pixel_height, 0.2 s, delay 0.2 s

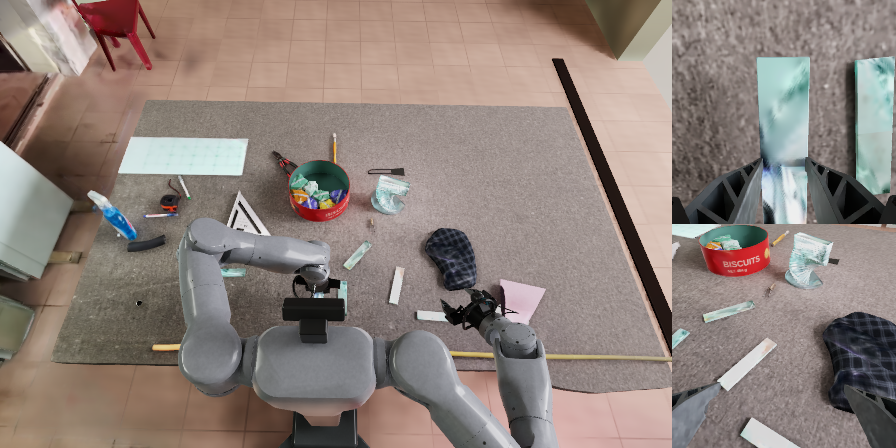R 358 1096 396, -32 59 74, 92 2 39, 82. L -47 1250 458, 0 100 0, 99 0 -11, 26. Camera 1303, 1 86 50, 100 -1 0

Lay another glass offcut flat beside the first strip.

L331295025500489500489
